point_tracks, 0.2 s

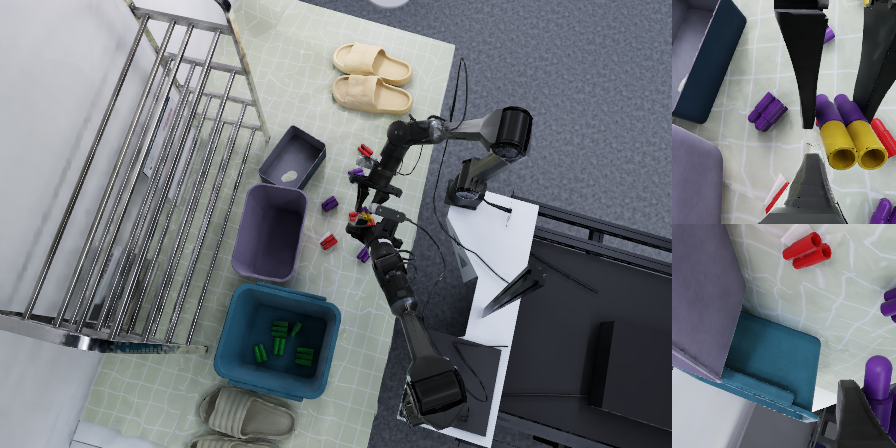R 75 -40 1223, -37 83 42, 92 26 30, 28. L 82 -4 1181, -14 -44 88, 91 29 29, 49. Camera 1309, 0 -26 -97
0: (384.0, 168.2, 1.172)
1: (356.6, 206.1, 1.215)
2: (373.2, 211.1, 1.230)
10: (379.2, 245.6, 1.075)
11: (380.8, 226.4, 1.191)
12: (356.3, 218.5, 1.171)

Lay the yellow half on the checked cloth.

0: (384.0, 168.3, 1.172)
1: (361.5, 207.6, 1.220)
2: (368.4, 209.7, 1.226)
10: (377.7, 243.4, 1.084)
11: (379.3, 223.4, 1.200)
12: (354.9, 215.9, 1.179)
